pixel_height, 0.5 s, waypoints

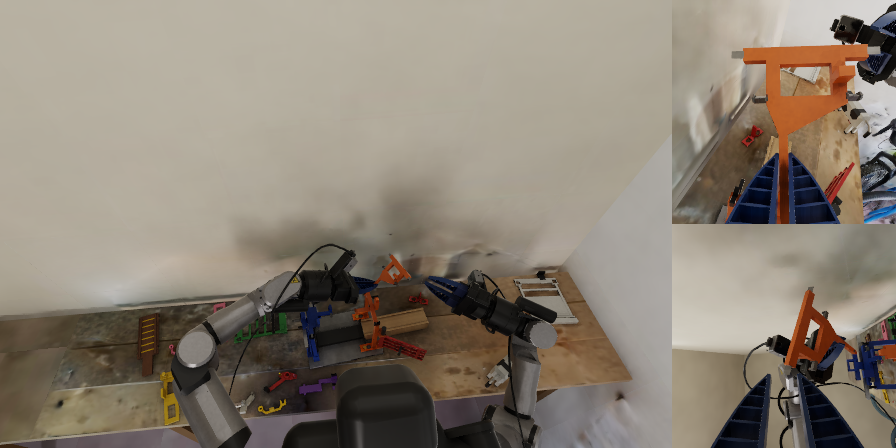R 238 847 499, -88 -16 45, -21 98 -5, 22. L 82 917 535, 90 39 22, 34 -29 -89, 7. Camera 1203, -2 76 65, 100 3 0

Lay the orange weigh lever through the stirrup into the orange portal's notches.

R438300320553511453501 L358292263517515524493
